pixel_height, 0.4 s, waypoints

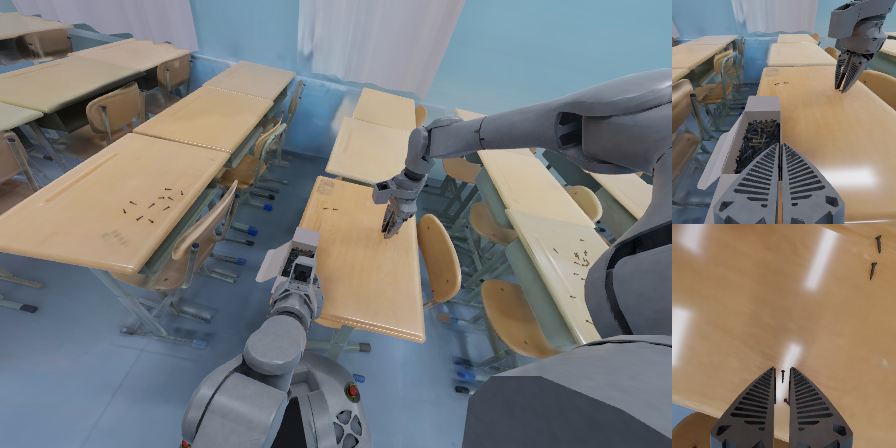R 275 597 556, 1 100 0, -18 1 98, 21. L 23 558 344, 14 60 79, 98 0 -18, 2. Base. Head -18 48. Camera 613, 12 72 68, 99 -17 0

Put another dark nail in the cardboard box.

R386232015500501501496 L309273056500499501498 B500500499 E501498
